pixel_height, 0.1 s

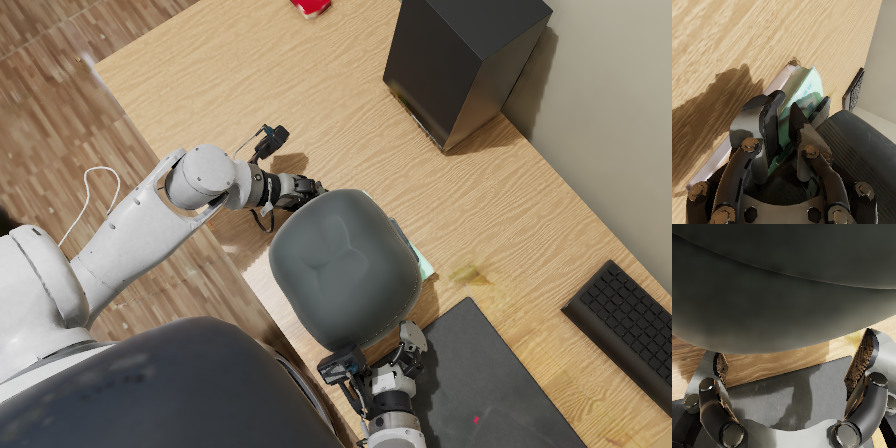R 79 906 63, -5 47 88, 77 -55 33, 107. L -19 921 306, 77 63 9, 62 -77 12, 3. Camera 974, 0 96 27, 100 0 0

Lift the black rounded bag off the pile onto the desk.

R381331094503498501499 L330197080499503497499
